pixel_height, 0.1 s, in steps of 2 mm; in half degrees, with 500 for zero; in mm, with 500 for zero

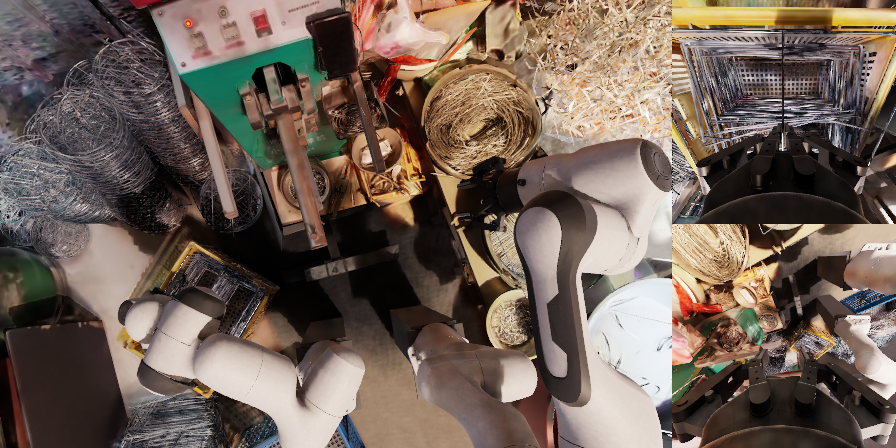R 254 783 129, -44 90 1, -4 0 -100, 50. L -518 1460 -159, 20 98 -10, 52 -2 86, 5. Camera 1752, 0 99 10, 100 0 0

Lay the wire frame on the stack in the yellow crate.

R466200485500500500500 L193312130496499496496
